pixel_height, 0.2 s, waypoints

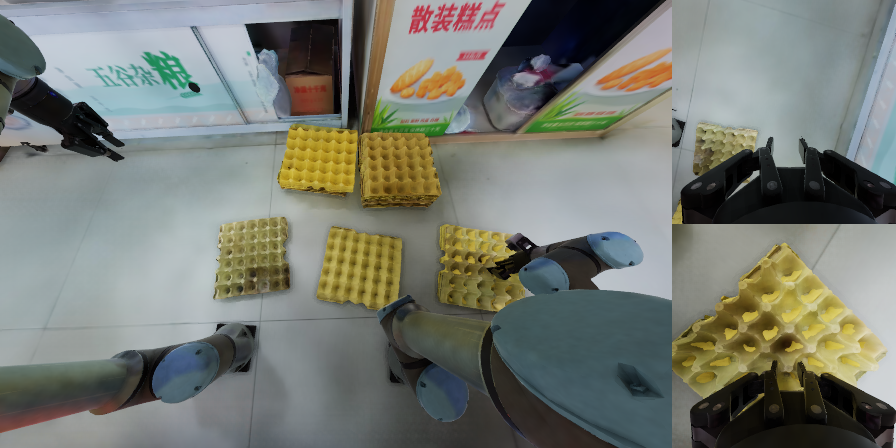R 557 699 75, 0 100 0, 84 0 55, 35. L -614 408 364, 1 100 0, -28 0 96, 44. Camera 759, -2 94 33, 100 2 0

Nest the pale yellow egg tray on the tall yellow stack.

R496267064500500500508 L117150351500500500499
